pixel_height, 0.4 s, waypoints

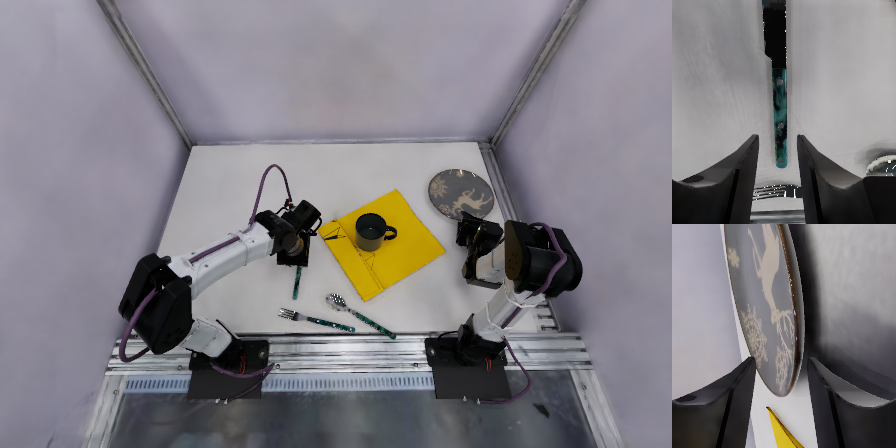R 391 824 499, 31 39 86, -3 91 -40, 38. L -125 782 339, 1 95 31, 99 2 -10, 28. Camera 855, -2 86 51, 100 2 0

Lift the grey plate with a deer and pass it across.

R466217024496504500499 L296260086502500497500
